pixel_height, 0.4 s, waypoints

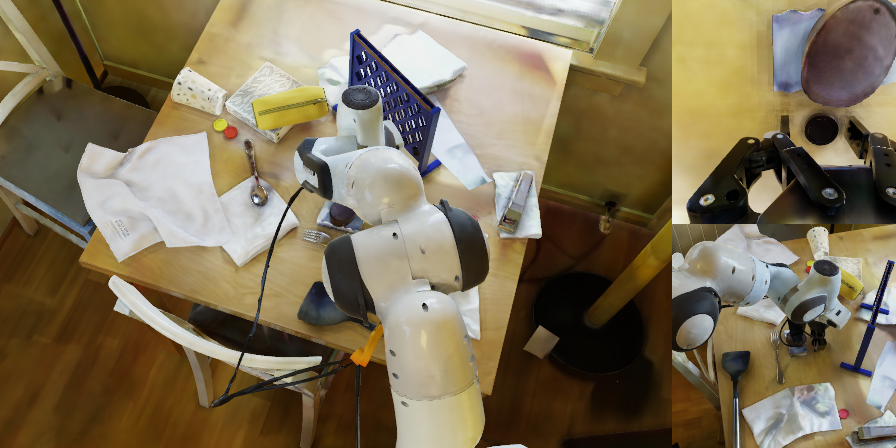R 52 1351 756, 1 100 -2, -93 2 36, 50. Camera 1367, 0 89 45, 100 0 0

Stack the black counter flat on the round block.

R356193013502501501501
